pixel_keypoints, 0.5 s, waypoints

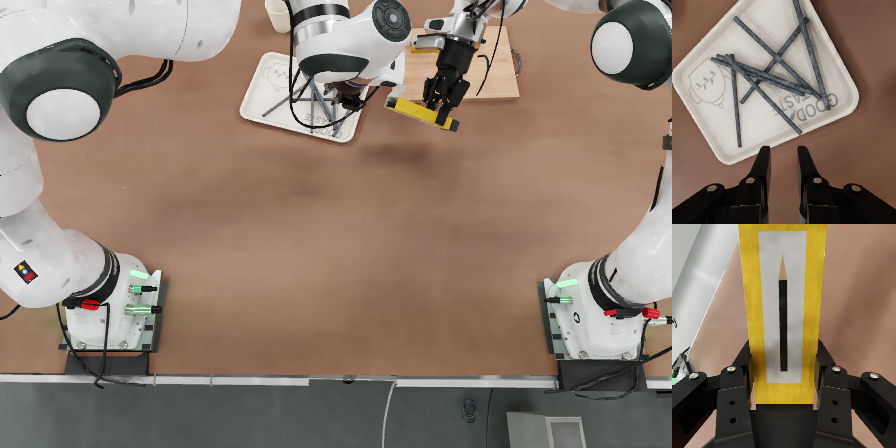R 228 -244 1066, -30 94 17, -42 -29 86, 45. L -7 -286 1021, -26 6 96, 61 78 12, 22. Camera 1028, -1 -35 -94

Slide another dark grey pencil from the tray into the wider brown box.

R615267500601345516594343484 L480279573489328562469321567
